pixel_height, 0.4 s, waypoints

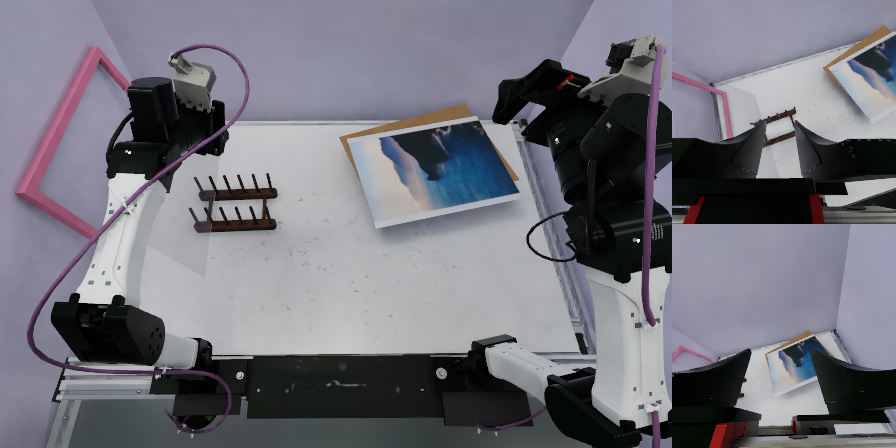R 286 405 454, 4 -2 100, 95 30 -4, 93. L -245 609 575, 23 45 86, 96 5 -29, 43. Camera 946, 0 86 51, 100 0 0

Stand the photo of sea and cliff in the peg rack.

R536093542 L291141302534529526501
